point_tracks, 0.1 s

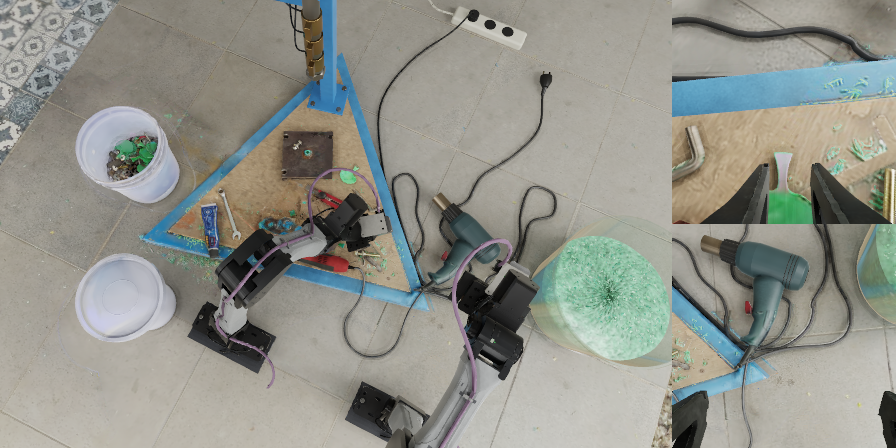R 313 145 982, 25 -17 95, 85 51 -13, 89. L 101 19 1291, 63 3 78, 20 96 -20, 22. Camera 1291, 0 -26 -97
0: (490.4, 314.4, 0.868)
1: (463.6, 280.2, 0.989)
2: (510.8, 308.0, 0.975)
10: (346.1, 229.9, 1.198)
11: (374.6, 238.4, 1.287)
12: (371.4, 223.7, 1.295)

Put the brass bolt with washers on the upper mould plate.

0: (490.3, 314.5, 0.868)
1: (463.4, 280.3, 0.989)
2: (510.8, 308.0, 0.975)
10: (350.2, 230.2, 1.158)
11: (373.4, 242.0, 1.256)
12: (371.6, 228.3, 1.264)
